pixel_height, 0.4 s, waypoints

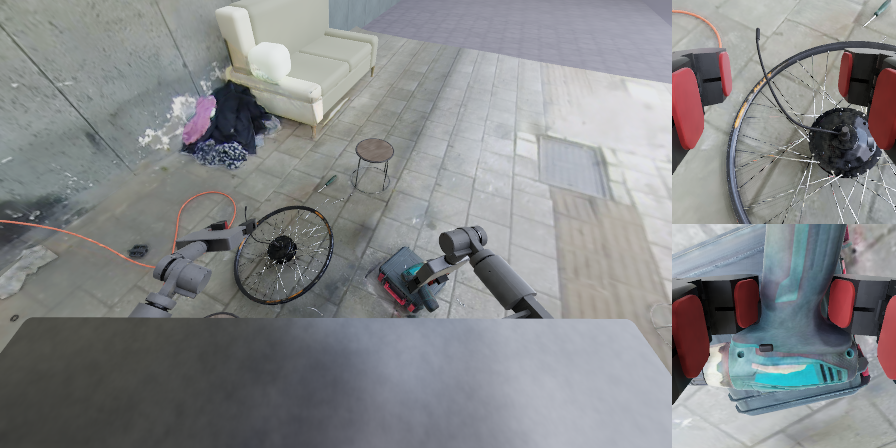R 390 995 375, -3 100 6, -93 -1 -37, 47. L -421 816 580, -1 65 76, 100 -1 2, 106. Base. Camera 1160, 0 81 58, 100 -1 0

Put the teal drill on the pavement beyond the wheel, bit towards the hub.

R424282203500500500489 B500500500
